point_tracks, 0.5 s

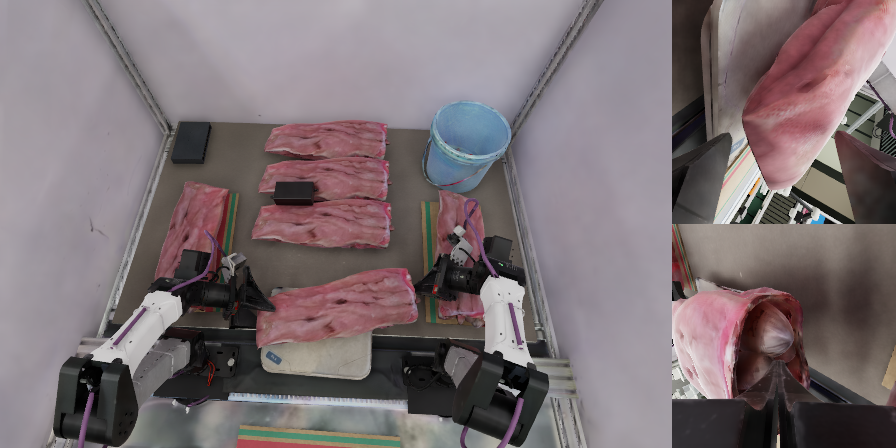R 195 154 887, -67 -1 75, 68 40 61, 0. L -174 216 877, 89 19 42, 45 -59 -67, 87. Camera 968, 0 -47 -88
0: (462.1, 295.4, 0.797)
1: (414.2, 286.3, 0.880)
2: (418.7, 288.7, 0.893)
10: (212.1, 309.0, 0.827)
11: (270.8, 303.9, 0.841)
12: (256.9, 322.7, 0.913)

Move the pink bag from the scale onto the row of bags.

0: (459.4, 297.1, 0.780)
1: (409.2, 287.5, 0.858)
2: (413.5, 290.2, 0.871)
10: (210.9, 306.0, 0.815)
11: (267.9, 305.0, 0.831)
12: (260.2, 318.1, 0.883)
